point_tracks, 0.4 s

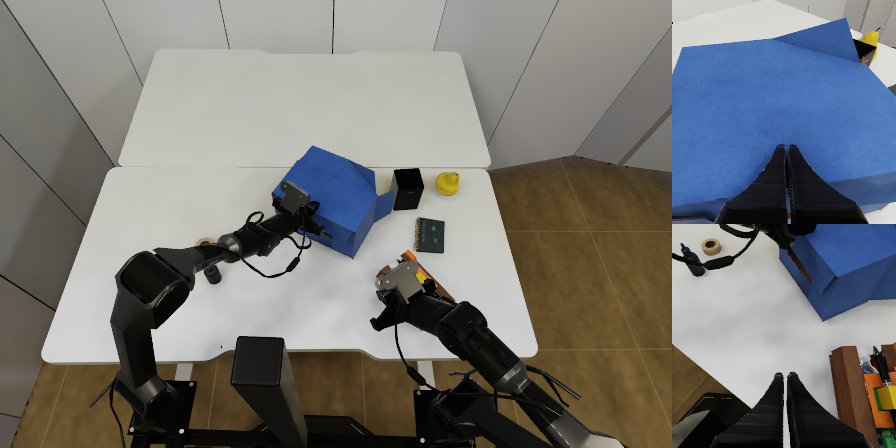R 94 141 819, -45 -8 89, 81 -47 36, 0. L -54 -45 1030, 51 -35 79, 80 53 -28, 0. Camera 997, 3 -54 -84
0: (421.1, 310.8, 0.712)
1: (379.2, 297.2, 0.815)
2: (386.9, 291.9, 0.822)
10: (285.6, 222.9, 0.936)
11: (317.6, 208.3, 1.028)
12: (311.3, 204.2, 1.033)

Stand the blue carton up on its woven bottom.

0: (426.2, 317.3, 0.706)
1: (384.0, 301.6, 0.810)
2: (391.7, 296.1, 0.817)
10: (271.2, 247.9, 0.923)
11: (304.4, 232.6, 1.017)
12: (298.1, 228.4, 1.023)
